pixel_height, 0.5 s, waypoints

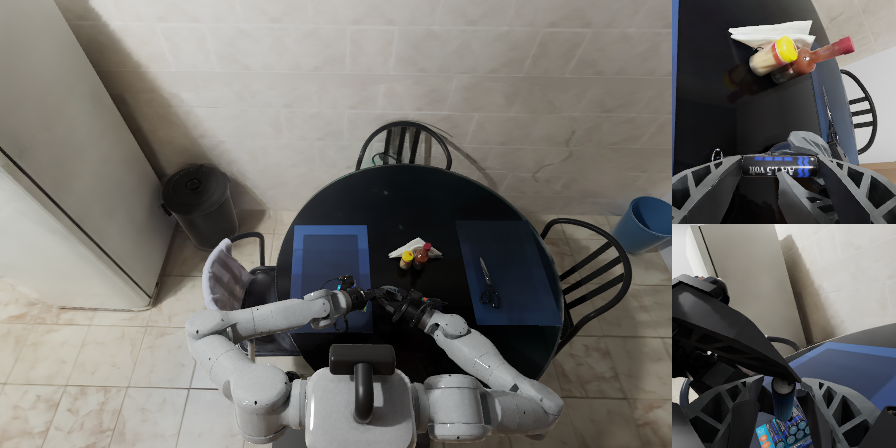R 152 1198 533, -83 2 55, 54 28 80, 28. L 145 1199 533, 75 51 43, 61 -78 -12, 50. Camera 1331, 0 83 56, 100 0 0

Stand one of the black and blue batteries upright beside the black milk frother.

R381293132500500499480 L379293135501500500513
